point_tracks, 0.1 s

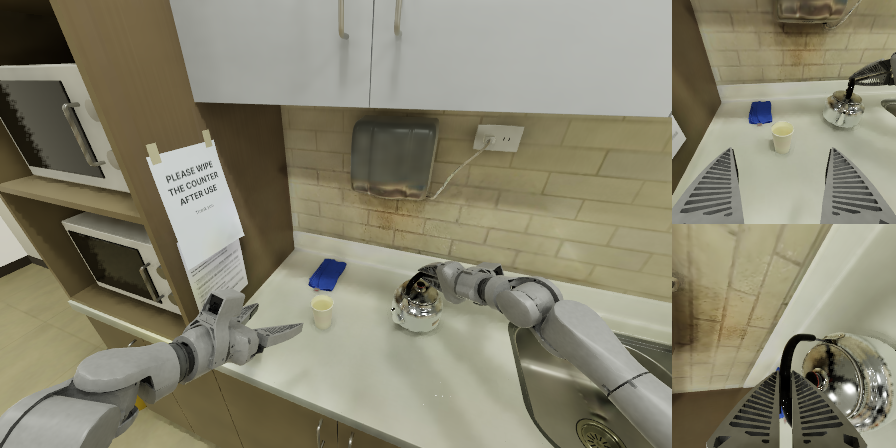R 266 148 816, -27 3 96, 33 94 7, 12. L -139 219 635, 41 5 91, 89 22 -41, 119. Base. Camera 732, -1 -87 -50
0: (451.1, 280.0, 0.700)
1: (422.6, 268.0, 0.815)
2: (425.8, 278.1, 0.817)
10: (238.8, 333.8, 0.526)
11: (301.2, 328.7, 0.607)
12: (253.9, 307.2, 0.663)
base: (0.000, 0.000, 0.000)

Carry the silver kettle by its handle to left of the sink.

0: (467.8, 285.2, 0.688)
1: (433.1, 275.7, 0.798)
2: (435.4, 281.8, 0.800)
10: (238.9, 333.8, 0.525)
11: (301.2, 328.7, 0.606)
12: (253.9, 307.2, 0.663)
